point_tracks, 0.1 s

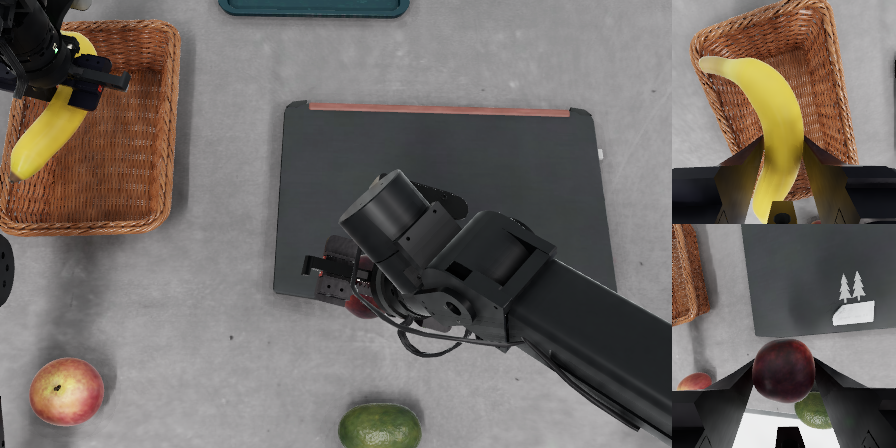R 32 64 758, -29 10 95, 93 25 25, 61. L -298 -140 866, 2 28 96, 97 24 -9, 39. Camera 848, 1 -42 -91
0: (414.6, 285.0, 0.644)
1: (330.2, 278.8, 0.748)
2: (405.3, 297.8, 0.768)
10: (30.4, 47.3, 0.751)
11: (97.4, 106.4, 0.864)
12: (48.7, 94.7, 0.869)

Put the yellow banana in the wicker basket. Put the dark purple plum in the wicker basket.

0: (398.3, 278.9, 0.647)
1: (319.7, 274.8, 0.751)
2: (383.2, 283.7, 0.771)
10: (34.8, 53.2, 0.790)
11: (91.6, 110.9, 0.901)
12: (55.4, 104.8, 0.904)
